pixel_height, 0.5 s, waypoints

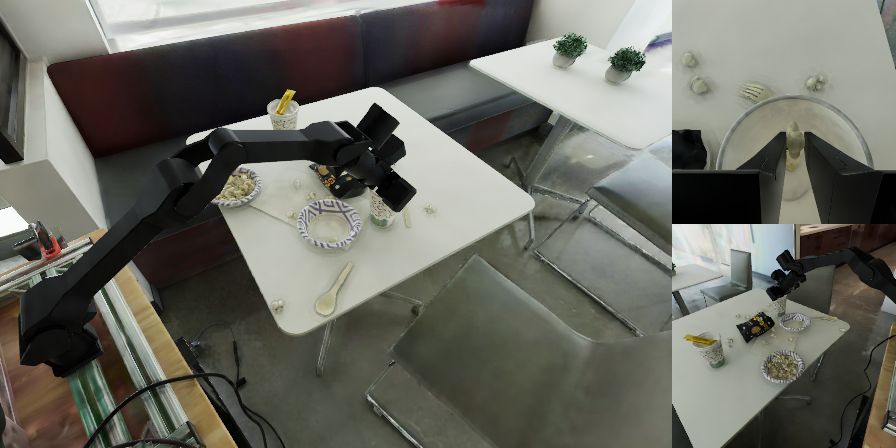R 144 510 570, 58 72 38, 55 0 -84, 11. Camera 622, 2 75 66, 100 -3 0

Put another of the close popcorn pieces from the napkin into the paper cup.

R388184122500500500511
